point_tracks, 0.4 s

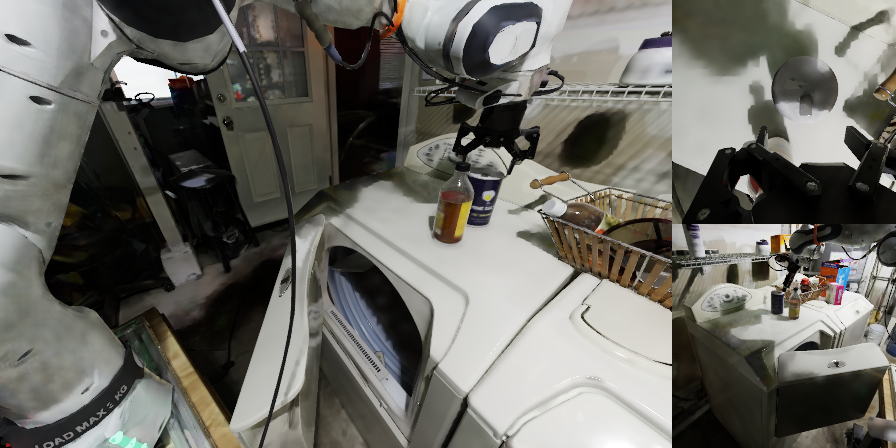R 344 -123 560, 19 68 71, 85 25 -47, 88. Camera 356, -4 -85 -52
0: (500.5, 119.4, 0.475)
1: (459.8, 167.2, 0.585)
2: (513.2, 174.2, 0.535)

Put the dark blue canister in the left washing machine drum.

0: (501.5, 119.8, 0.477)
1: (460.7, 167.2, 0.588)
2: (514.0, 174.1, 0.537)
